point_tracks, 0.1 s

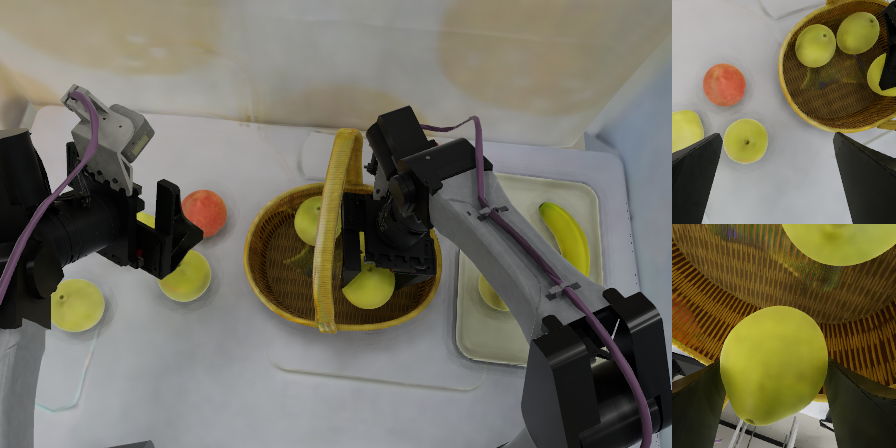R 44 72 800, -32 38 87, 95 10 30, 69. L -191 -8 673, 49 -35 80, 85 39 -35, 84. Camera 864, 2 -40 -92
0: (407.8, 246.6, 0.696)
1: (337.9, 275.6, 0.787)
2: (400.2, 280.8, 0.814)
10: (74.5, 259.4, 0.577)
11: (200.8, 235.6, 0.654)
12: (130.7, 199.5, 0.691)

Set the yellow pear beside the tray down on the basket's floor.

0: (407.4, 246.6, 0.699)
1: (342.8, 276.9, 0.791)
2: (395.2, 281.5, 0.814)
